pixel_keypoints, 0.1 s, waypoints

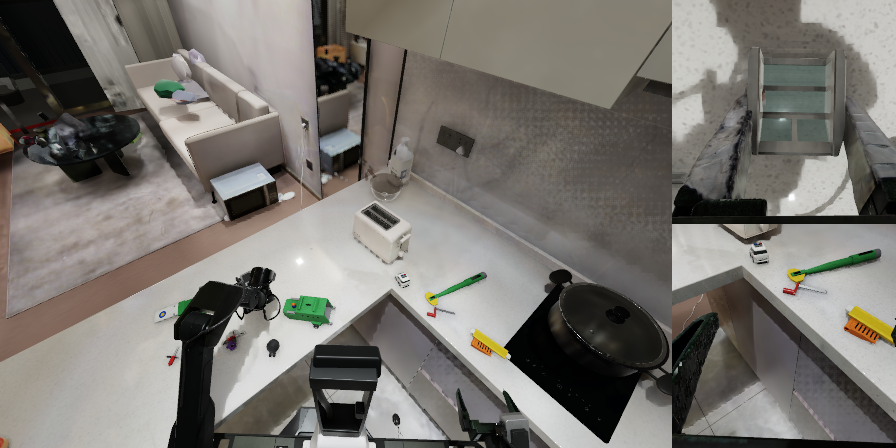R 341 401 654, 2 -58 81, 100 2 -2, 101. L -277 278 1012, -22 28 94, 86 -40 32, 50. Camera 966, 0 -70 -72

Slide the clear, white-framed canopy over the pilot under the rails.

L421603457435608453422620461
